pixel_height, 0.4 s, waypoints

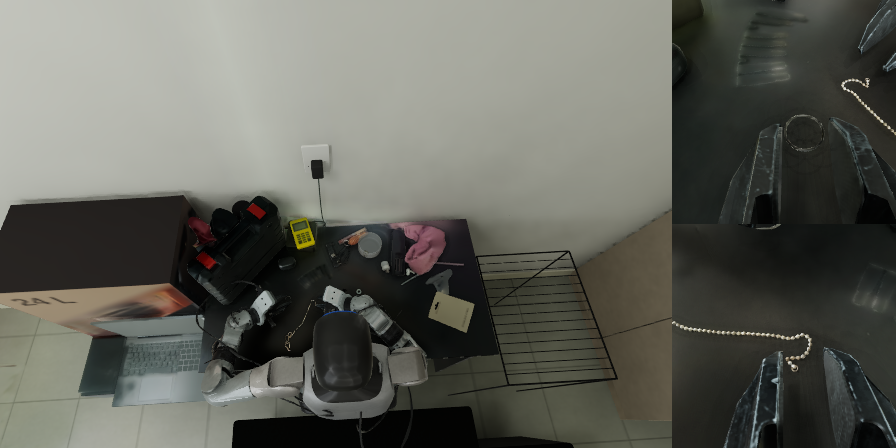R -78 1152 314, -84 50 22, 27 2 96, 17. L -184 1135 315, 74 42 52, 58 -1 -82, 20. Camera 1178, -2 89 46, 100 2 0

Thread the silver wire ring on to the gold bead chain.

R318302031501499501499 L286300043500500500498
